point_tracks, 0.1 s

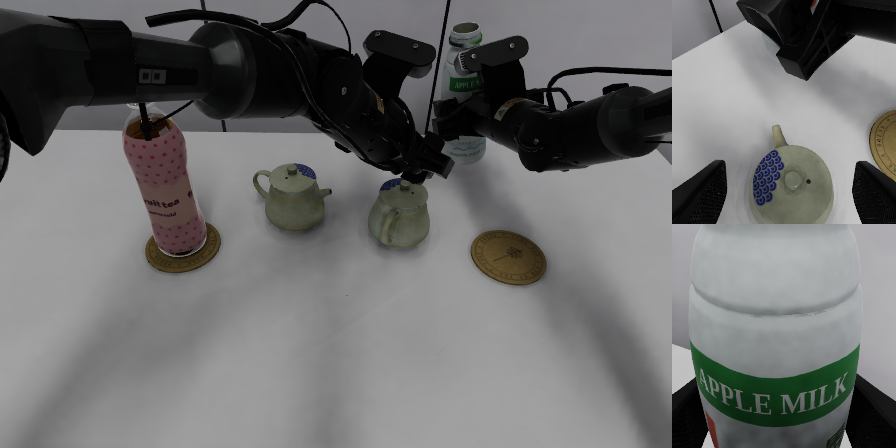R 182 -175 650, -20 -42 89, 95 -30 7, 67. L 80 -83 545, 45 14 88, 76 45 -46, 69. Camera 442, 2 -73 -68
0: (508.2, 119.6, 0.543)
1: (435.2, 109.9, 0.647)
2: (491.8, 92.8, 0.653)
10: (362.1, 121.4, 0.440)
11: (434.8, 169.6, 0.524)
12: (372.8, 141.4, 0.566)

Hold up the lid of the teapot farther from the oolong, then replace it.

0: (508.2, 119.6, 0.543)
1: (445.4, 106.7, 0.648)
2: (481.7, 95.7, 0.651)
10: (367.5, 127.2, 0.453)
11: (424.5, 168.3, 0.546)
12: (388.3, 151.3, 0.571)
